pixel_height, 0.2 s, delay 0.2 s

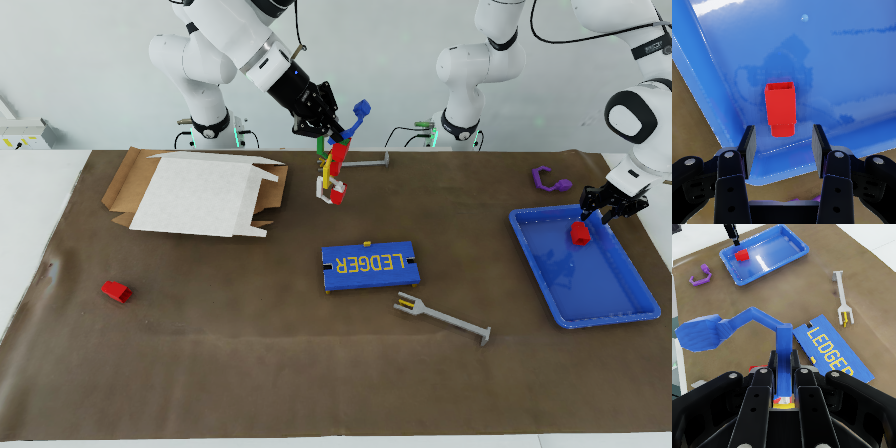R 16 543 606, 69 70 -18, -38 13 -92, 14. L 662 782 584, -1 100 2, -98 -2 21, 47. Camera 876, 2 82 58, 100 -2 0

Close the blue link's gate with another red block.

R337134332500501501486 L595216092498493498501
